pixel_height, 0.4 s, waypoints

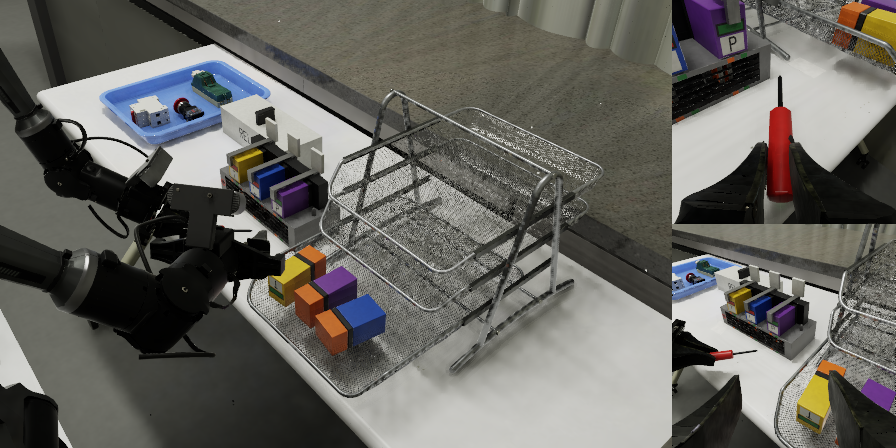R -120 512 647, 20 31 93, 98 -1 -20, 54. L -218 654 842, 90 44 -9, -6 -8 -99, 15. Camera 704, 0 61 79, 100 -1 0

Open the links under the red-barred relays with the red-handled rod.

R239237190500501501501 L179228054511444500485
